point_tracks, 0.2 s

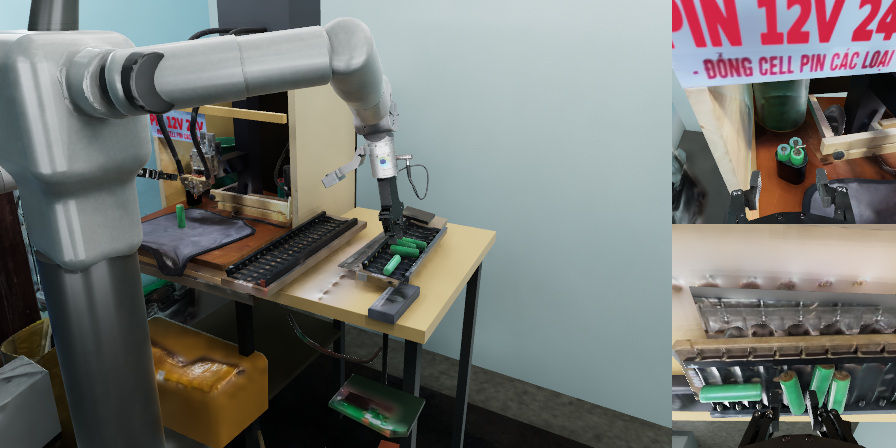R 129 24 1191, 17 95 28, 44 -32 84, 27. L -459 -132 1465, 55 4 83, 81 21 -55, 56. Camera 515, 0 -93 -36
0: (386.9, 181.6, 1.158)
1: (391.2, 238.5, 1.171)
2: (398.7, 231.2, 1.211)
10: (125.9, 169.4, 1.365)
11: (174.1, 177.2, 1.444)
12: (156.1, 172.7, 1.486)

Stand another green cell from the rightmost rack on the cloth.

0: (385.7, 181.0, 1.148)
1: (392.3, 238.1, 1.163)
2: (396.4, 230.2, 1.205)
10: (125.8, 169.3, 1.365)
11: (174.1, 177.1, 1.444)
12: (156.1, 172.6, 1.486)
